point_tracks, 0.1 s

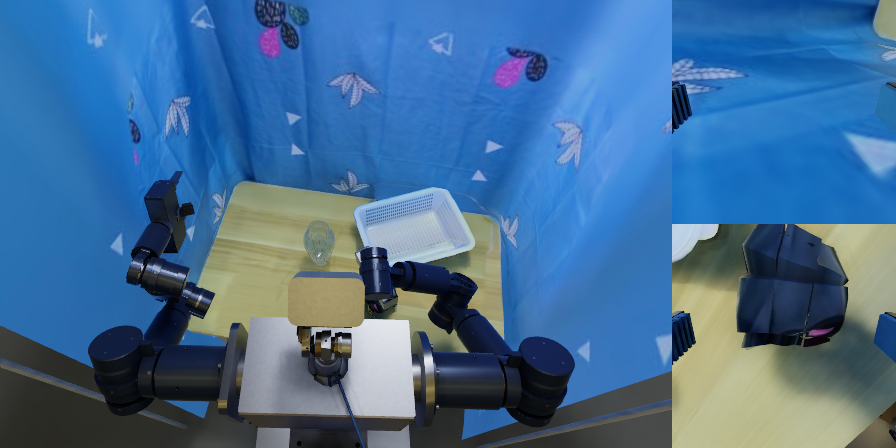R 123 194 1230, 12 40 91, 45 80 -41, 92. L -405 -87 1089, 0 -59 81, -2 81 59, 92. Camera 1284, -1 -53 -85
0: (376.2, 277.9, 1.121)
1: (368.3, 273.4, 1.253)
2: (386.7, 305.8, 1.207)
10: (167.0, 217.4, 0.992)
11: (186.2, 208.6, 1.122)
12: (177.5, 172.3, 1.055)

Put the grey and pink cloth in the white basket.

0: (375.2, 279.3, 1.126)
1: (369.0, 274.3, 1.258)
2: (386.6, 306.9, 1.212)
10: (166.1, 217.5, 0.994)
11: (185.3, 208.4, 1.123)
12: (176.6, 172.5, 1.057)
